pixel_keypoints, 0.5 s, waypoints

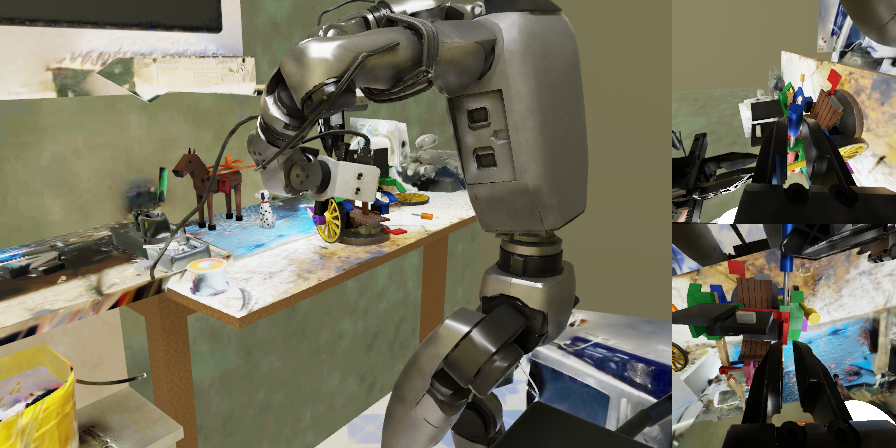R -4 -122 907, 7 98 21, -82 18 -55, 9. L 38 -61 853, 61 4 79, -15 99 7, 12. Camera 302, 0 -96 -29

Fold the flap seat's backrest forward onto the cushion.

R492278502503388500491390503 L471429507520451506522432507
